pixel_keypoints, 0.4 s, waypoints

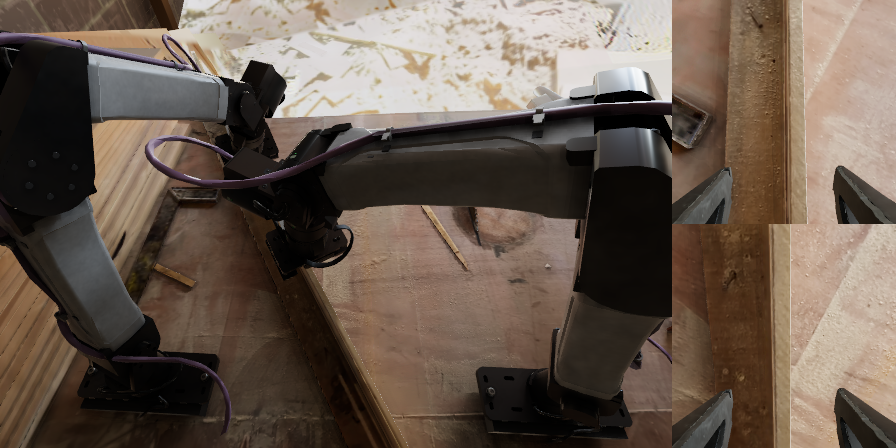R -49 57 527, -8 41 91, 88 -39 26, 53. L -189 -140 676, -26 9 96, 88 -38 28, 52. Camera 571, -2 -59 -81

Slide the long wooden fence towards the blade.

R472530565454576555488552551 L421393551434410541406424545
